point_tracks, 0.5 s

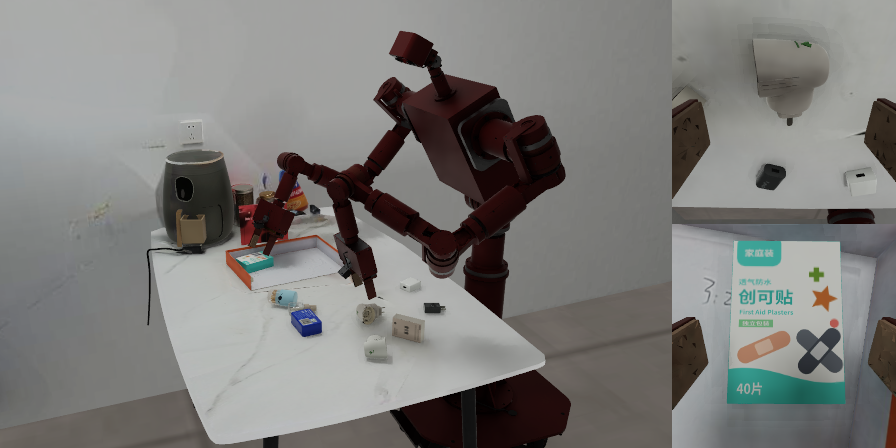R -238 72 2066, -40 92 1, -61 -28 74, 74. L 74 165 1712, 25 87 43, -39 -31 87, 74. Camera 841, 0 -94 -34
0: (275.2, 211.9, 2.065)
1: (268.2, 251.7, 2.032)
2: (252.3, 242.6, 2.101)
10: (353.6, 247.9, 1.661)
11: (356.8, 280.5, 1.752)
12: (372.4, 294.8, 1.672)

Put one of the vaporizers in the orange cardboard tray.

0: (275.2, 210.8, 2.063)
1: (268.2, 250.6, 2.030)
2: (252.3, 241.6, 2.099)
10: (353.7, 251.7, 1.668)
11: (356.9, 284.1, 1.759)
12: (372.4, 298.5, 1.678)
